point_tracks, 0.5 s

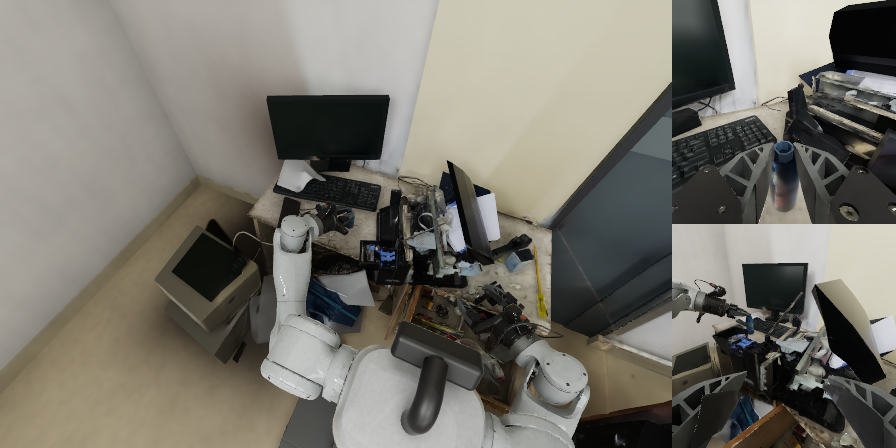R 372 192 851, -39 -56 73, 92 -33 24, 79. L 48 -42 1104, 71 -30 64, 66 61 -44, 17. Camera 1028, 0 -58 -81
0: (508.3, 330.9, 0.764)
1: (458.3, 301.9, 0.839)
2: (488.0, 288.1, 0.863)
10: (324.7, 222.1, 1.027)
11: (353.3, 215.1, 1.096)
12: (346.2, 208.9, 1.112)

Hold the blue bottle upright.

0: (499.4, 325.4, 0.768)
1: (449.8, 297.4, 0.839)
2: (478.8, 282.9, 0.865)
10: (323.7, 218.2, 1.010)
11: (351.6, 210.4, 1.081)
12: (347.8, 206.9, 1.090)
